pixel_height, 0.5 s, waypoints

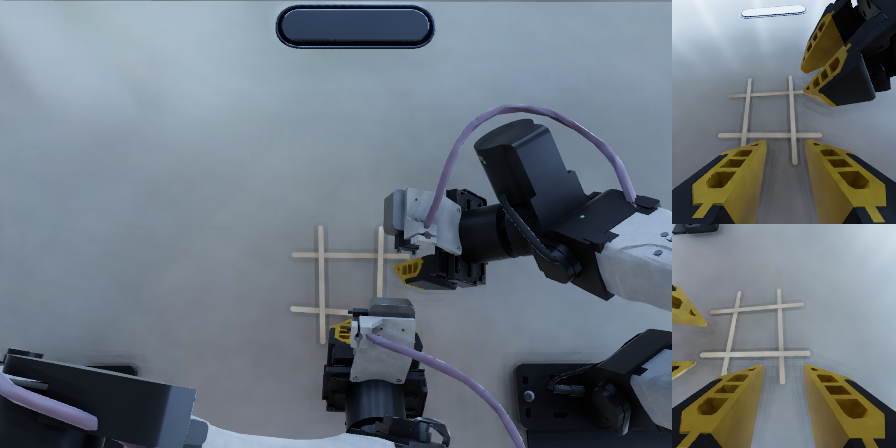R 88 667 168, -70 71 3, 5 1 100, 38. L 47 663 73, 2 62 79, 100 2 -4, 38. Camera 699, 1 96 28, 100 -1 0

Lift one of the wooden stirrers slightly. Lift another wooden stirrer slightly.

R403251034500497503499 L373332035503501500499
